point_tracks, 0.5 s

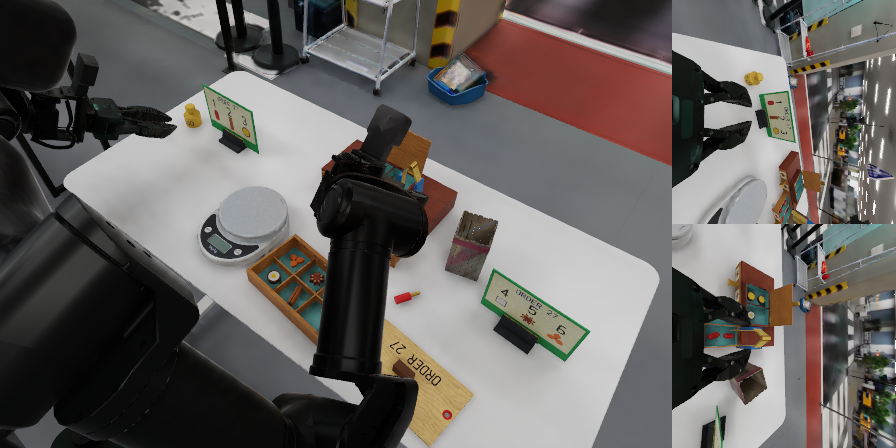R 131 -62 895, 51 -5 86, 76 49 -42, 43. L -377 -227 1107, 75 -5 66, 54 64 -55, 29. Camera 805, 0 -65 -76
0: (379.3, 189.8, 0.792)
1: (393.6, 182.6, 0.908)
2: (422.1, 198.4, 0.882)
10: (114.4, 119.4, 1.028)
11: (173.6, 129.8, 1.094)
12: (166.1, 118.3, 1.121)

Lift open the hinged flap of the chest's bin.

0: (375.8, 199.6, 0.808)
1: (390.8, 192.1, 0.924)
2: (416.6, 206.8, 0.900)
10: (114.4, 119.4, 1.028)
11: (173.7, 130.0, 1.094)
12: (166.0, 118.3, 1.121)
